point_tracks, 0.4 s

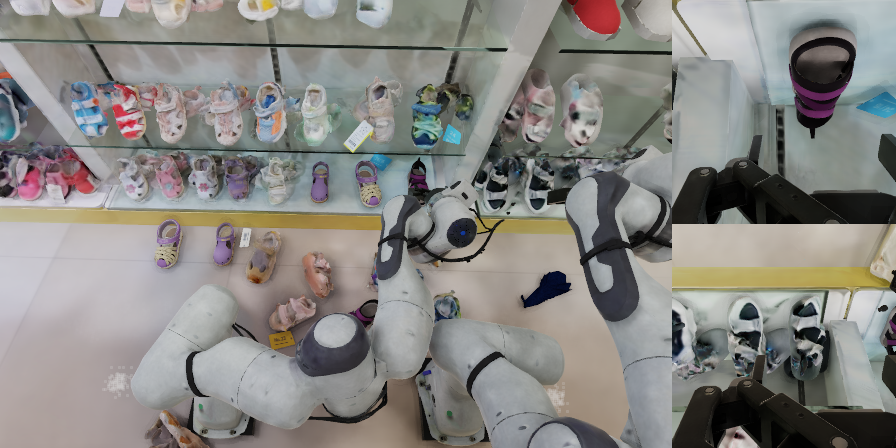R 543 -52 861, 1 7 100, -100 -3 1, 88. L 289 -109 1129, 4 -38 93, -100 -5 2, 87. Camera 1108, 0 -54 -84
0: (604.7, 193.8, 0.741)
1: (591.3, 202.2, 0.860)
2: (544.6, 201.0, 0.862)
10: (438.8, 200.9, 1.017)
11: (412.7, 187.7, 1.130)
12: (447.8, 189.3, 1.127)

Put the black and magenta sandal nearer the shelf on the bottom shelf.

0: (604.7, 193.9, 0.741)
1: (591.3, 202.2, 0.860)
2: (544.6, 201.0, 0.862)
10: (435.8, 204.9, 0.989)
11: (408.8, 193.1, 1.104)
12: (445.1, 194.4, 1.102)
